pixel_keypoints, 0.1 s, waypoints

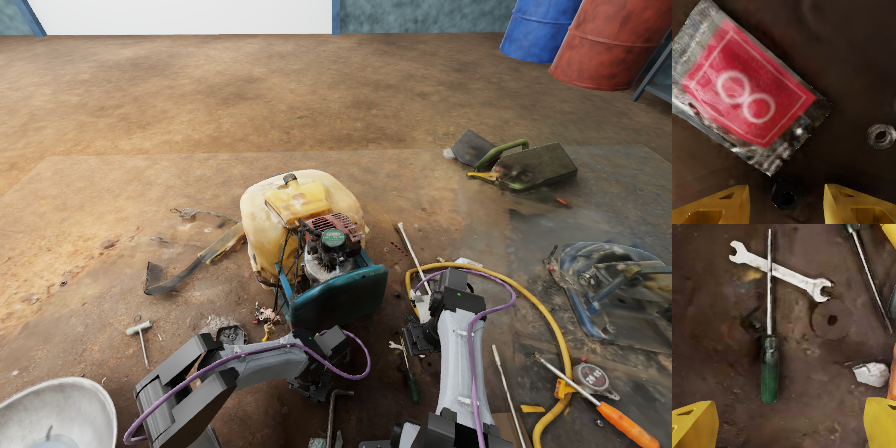R 213 288 717, -2 59 80, 99 -10 10, 58. L -64 421 768, -1 70 72, 92 29 -27, 29. Camera 1106, 1 -70 -72

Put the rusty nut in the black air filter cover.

R604655501572683499605676500 L473722505479749509472743499
